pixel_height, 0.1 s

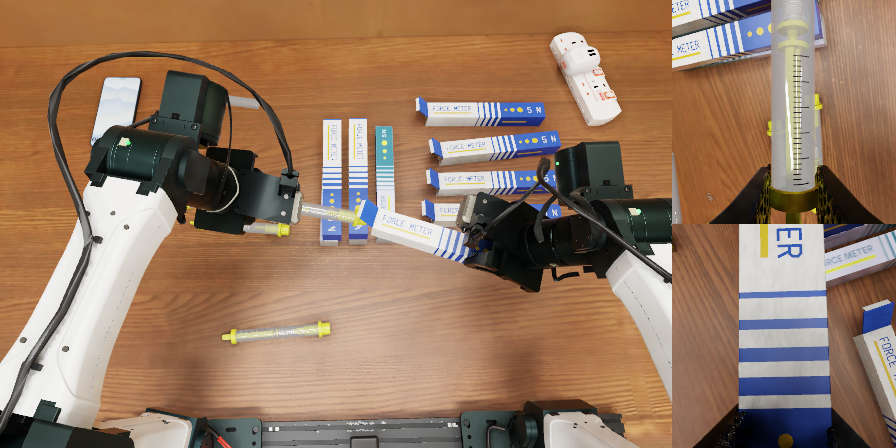R 189 641 185, -49 86 16, 31 0 95, 32. L -119 605 250, 28 93 22, -16 28 -95, 21. Camera 801, -1 94 34, 100 1 0

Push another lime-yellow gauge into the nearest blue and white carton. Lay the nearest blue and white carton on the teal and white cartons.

R477252160500500500497 L260203195499498501479
